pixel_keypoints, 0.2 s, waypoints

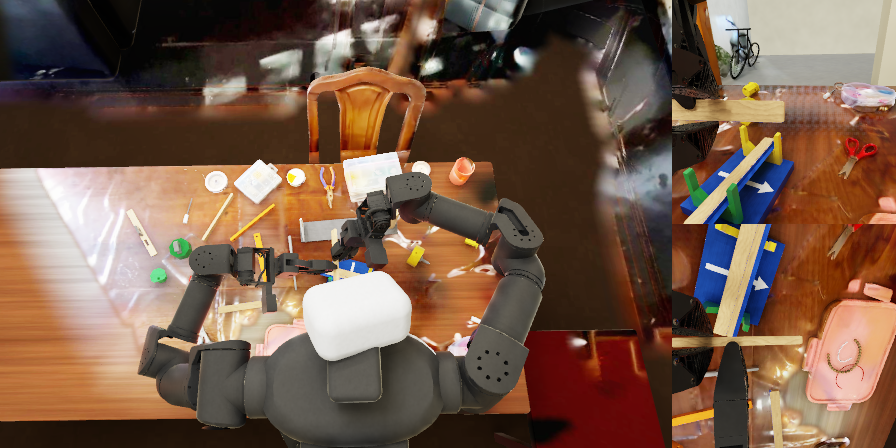R 4 101 1189, -40 54 74, -90 -10 -42, 9. L -11 129 1186, 90 9 42, -43 31 85, 20. Camera 1325, 0 -33 -94

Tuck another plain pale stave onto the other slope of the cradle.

R519520500505552498498551501 L457563500494567493498565507
